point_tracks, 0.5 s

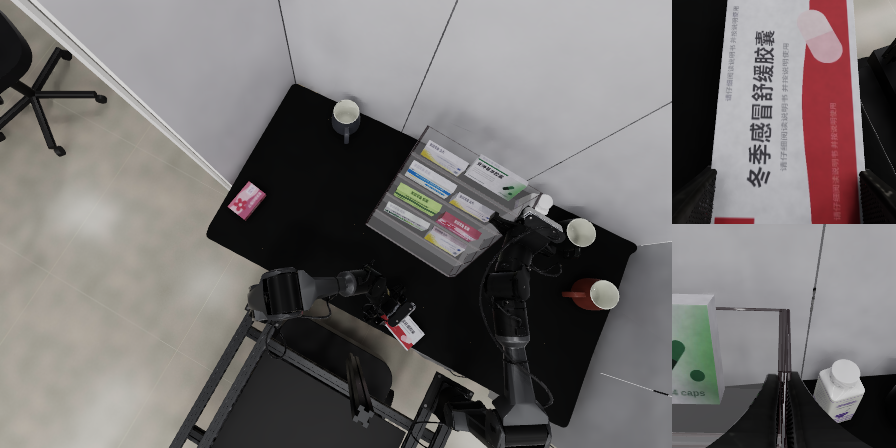R 430 -25 767, 50 -68 54, 84 54 -10, 2. L 163 264 1012, 37 57 74, -76 64 -12, 64. Camera 1065, 0 -17 -98
0: (517.3, 251.4, 0.701)
1: (524.1, 210.1, 0.768)
2: (533.0, 215.4, 0.766)
10: (380.1, 296.7, 0.924)
11: (380.6, 323.0, 1.007)
12: (401.6, 303.9, 1.017)

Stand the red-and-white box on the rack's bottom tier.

0: (517.3, 251.4, 0.701)
1: (524.6, 210.4, 0.768)
2: (532.5, 215.2, 0.766)
10: (375.1, 278.2, 0.882)
11: (390.3, 286.3, 0.986)
12: (406.7, 271.7, 0.960)
